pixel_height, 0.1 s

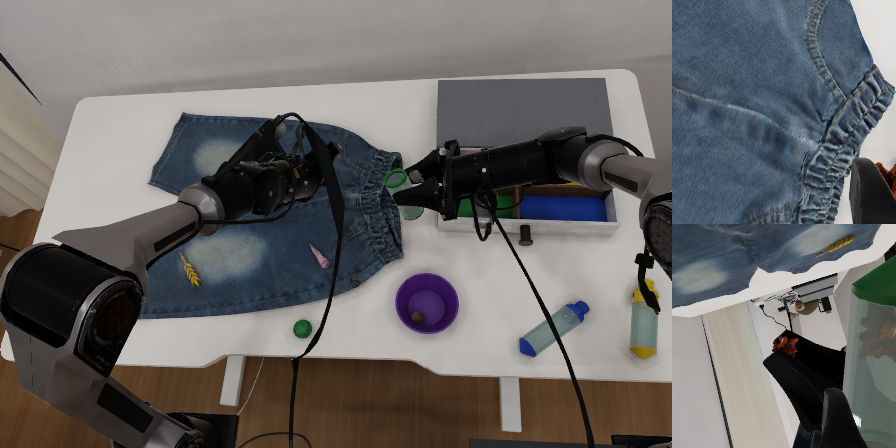R 9 669 364, -94 35 4, -15 -28 -95, 35. L -120 698 416, 29 80 52, 78 -51 36, 19. Camera 856, -13 90 42, 99 14 0

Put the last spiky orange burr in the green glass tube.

R405188186500500500465 L336162185517507495495
